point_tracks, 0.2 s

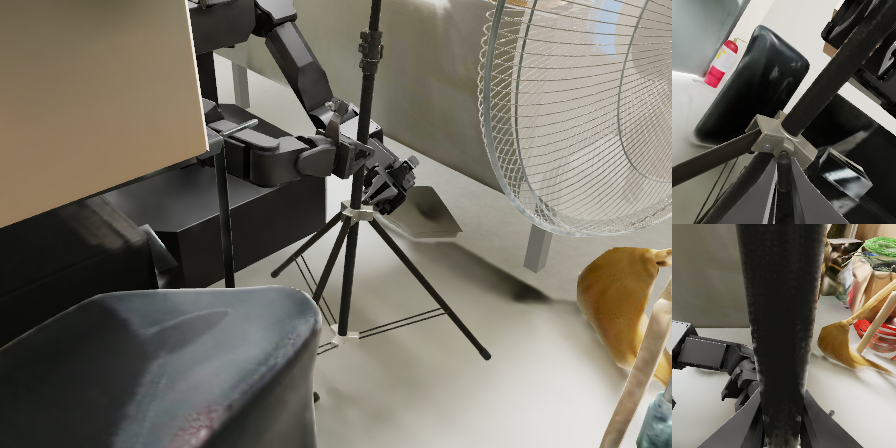R 58 -141 1241, 77 -13 62, 61 42 -67, 21. L 63 -44 1336, -48 38 -79, -67 -75 5, 10. Camera 394, 0 -83 -56
0: (316.7, 155.1, 1.166)
1: (358.9, 147.6, 1.255)
2: (372.6, 154.9, 1.227)
10: (389.9, 183.9, 1.431)
11: (361.5, 197.4, 1.337)
12: (371.0, 208.0, 1.335)

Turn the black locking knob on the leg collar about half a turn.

0: (317.6, 154.7, 1.167)
1: (363.3, 149.1, 1.248)
2: (369.9, 152.6, 1.234)
10: (390.8, 185.0, 1.431)
11: (363.1, 201.1, 1.338)
12: (370.7, 206.7, 1.334)
